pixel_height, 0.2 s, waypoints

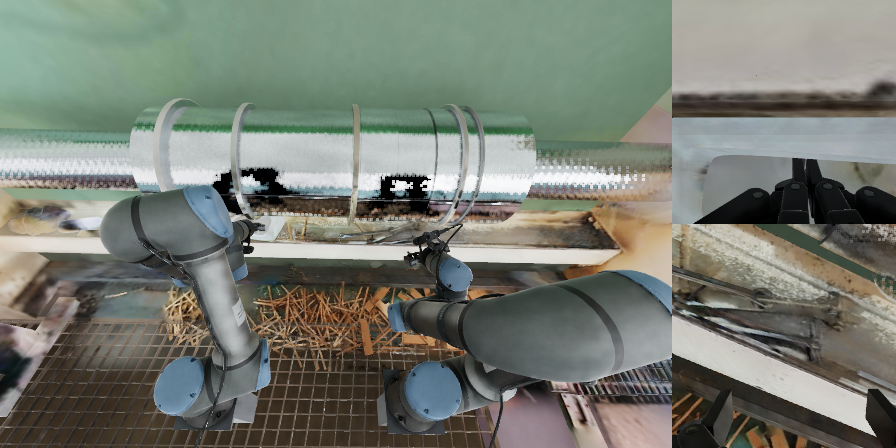R 326 811 558, 1 67 74, 91 -31 27, 87. L -331 898 736, 10 69 72, -99 6 9, 3. Camera 942, 1 77 64, 100 -2 0

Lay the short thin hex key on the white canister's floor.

R420249131 L258227029495501500497
